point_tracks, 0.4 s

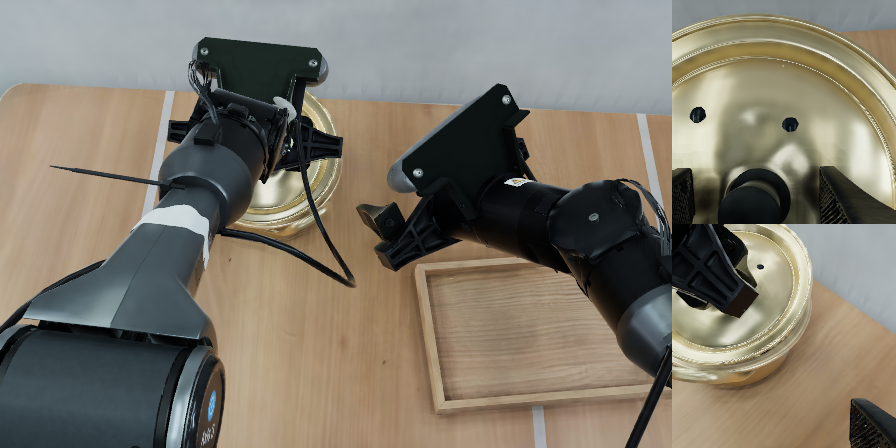R 62 -35 626, -52 -21 83, 74 -59 31, 84. L -77 -89 720, -2 -10 99, 100 9 3, 55. Camera 707, 0 -46 -89
0: (496.7, 211.8, 0.527)
1: (362.4, 219.4, 0.609)
2: (442.4, 154.3, 0.642)
10: (251.6, 137.0, 0.600)
11: (298.3, 143.5, 0.721)
12: (228.1, 137.0, 0.719)

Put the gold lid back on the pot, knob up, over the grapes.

0: (496.9, 211.6, 0.527)
1: (362.4, 219.4, 0.610)
2: (442.7, 154.0, 0.642)
10: (246.5, 128.1, 0.561)
11: (297.4, 138.0, 0.682)
12: (221.7, 131.0, 0.680)
